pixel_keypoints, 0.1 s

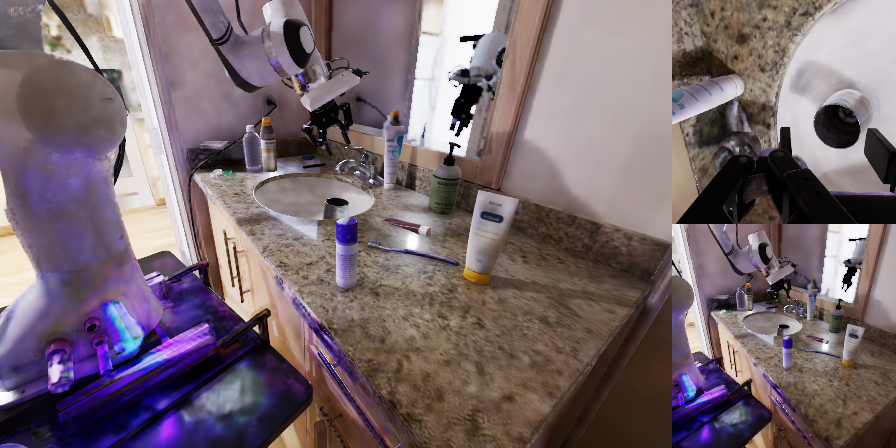R 6 -212 808, 37 72 58, -82 55 -16, 58. Camera 325, 2 -89 -45

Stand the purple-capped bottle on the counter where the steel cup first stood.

R490302382520366391490387389
